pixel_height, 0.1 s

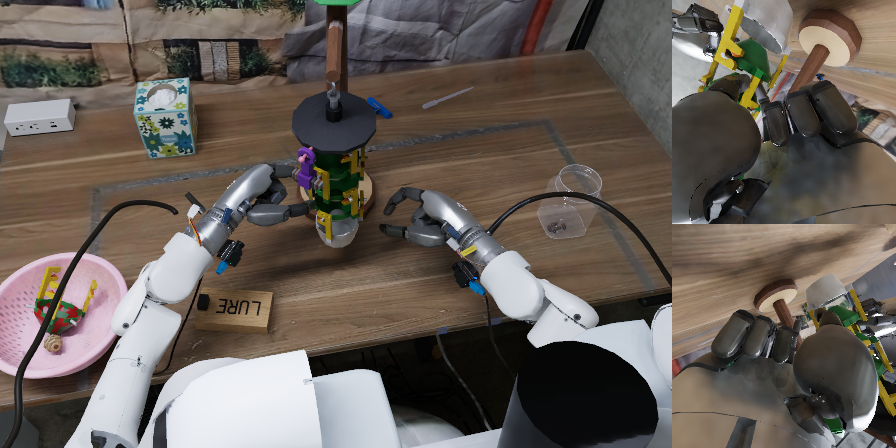R 90 826 670, -76 62 20, -28 -3 -96, 24, tips -76 -136 233, -73 -170 233, -35 -137 137, -14 -139 133, 0 -145 126. L -37 775 675, 87 48 11, -11 -3 99, 7, tips -74 151 211, -74 167 211, -43 145 119, -22 148 117, -5 154 112. Camera 968, 0 78 62, 100 0 0

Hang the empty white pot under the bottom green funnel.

R387220142500500500503t500500500i500500500l500500500 L316204192499482500493t500499500i500500500r500500500l500500500
